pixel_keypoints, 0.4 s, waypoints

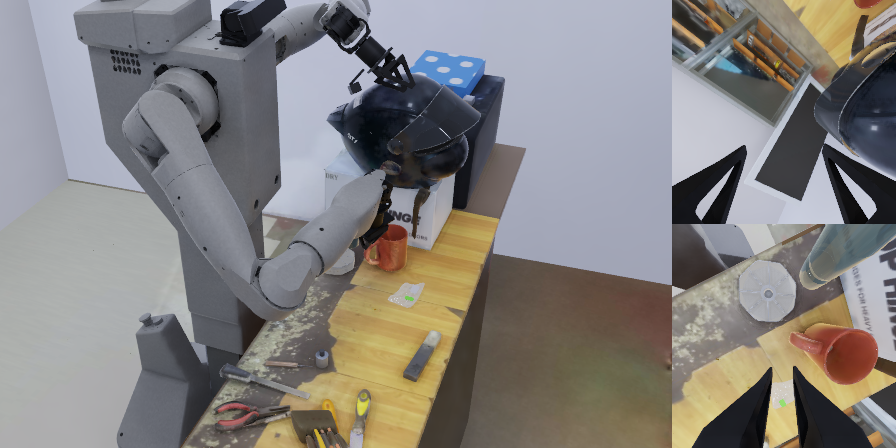R 85 49 2027, -7 66 75, 75 -46 47, 25. L 168 -333 1854, 74 66 14, -11 -9 99, 89. Camera 1308, 0 -83 -56

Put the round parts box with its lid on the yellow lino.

R527496493513540499532530496 L533243500565297498574291502
